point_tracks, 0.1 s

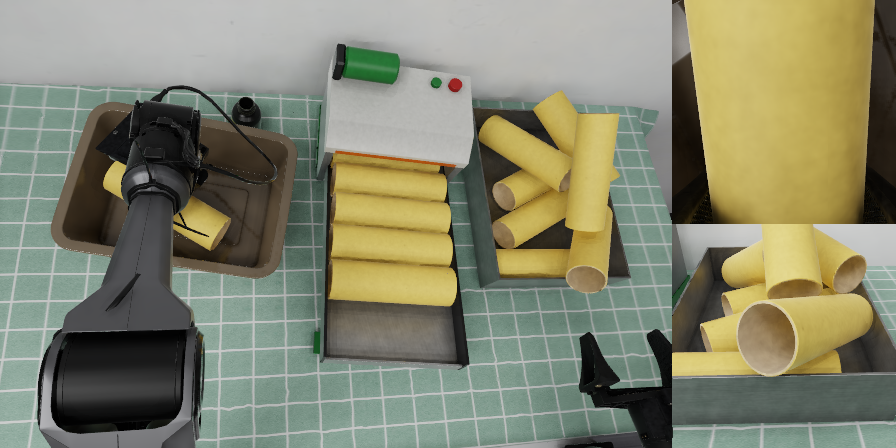R 392 160 647, -8 -82 57, 99 1 16, 100. L -238 -28 683, -30 30 90, 48 -77 42, 54. Camera 733, 17 -32 -93
0: (667.0, 436.9, 0.579)
1: (584.8, 343.3, 0.638)
2: (663.7, 340.9, 0.656)
10: (168.3, 170.8, 0.574)
11: (185.1, 185.8, 0.698)
12: (153.0, 224.6, 0.667)

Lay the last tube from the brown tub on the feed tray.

0: (667.1, 436.8, 0.579)
1: (584.9, 343.2, 0.638)
2: (663.9, 340.8, 0.656)
10: (179.9, 162.9, 0.512)
11: (193.8, 170.2, 0.634)
12: (165.3, 207.8, 0.615)
